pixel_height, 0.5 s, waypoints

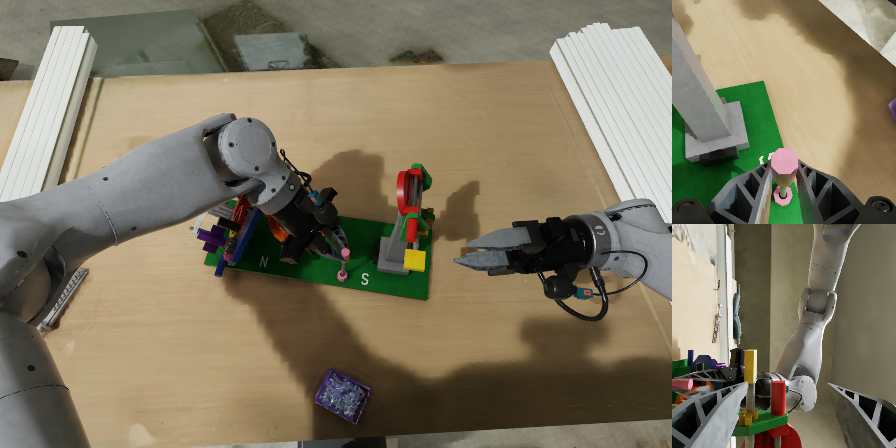R 177 500 214, -99 -8 -11, 8 -100 -1, 50. L 10 644 271, 62 72 -31, -42 -3 -91, 14. Camera 757, 0 89 46, 100 0 0

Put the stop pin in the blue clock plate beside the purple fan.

R468253257500500500501 L345193314500500499486
